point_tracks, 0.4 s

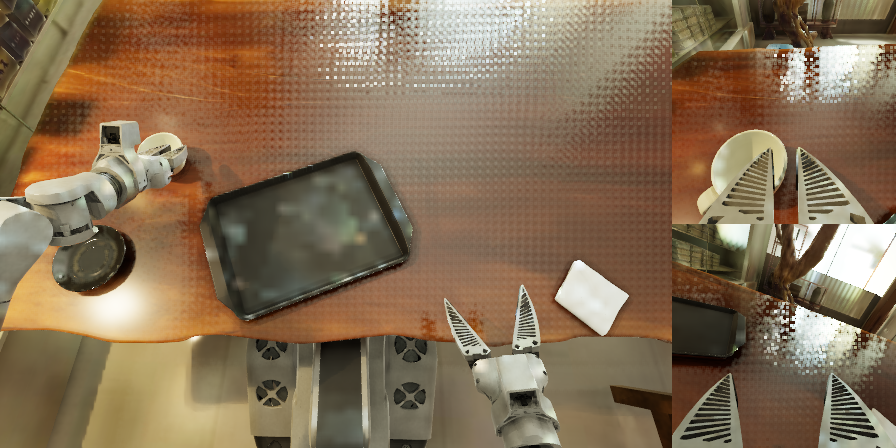R 268 136 647, 2 -70 72, 94 -23 -25, 119. L -365 -167 811, 8 -44 90, 100 7 -5, 30. Camera 753, -1 -41 -91
0: (505.3, 364.0, 0.561)
1: (445.0, 305.8, 0.665)
2: (525.5, 292.1, 0.630)
10: (145.7, 165.6, 0.704)
11: (185.9, 150.9, 0.810)
12: (164.3, 149.5, 0.813)

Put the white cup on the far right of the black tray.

10: (152.3, 167.0, 0.729)
11: (190.3, 152.4, 0.835)
12: (169.3, 151.1, 0.838)
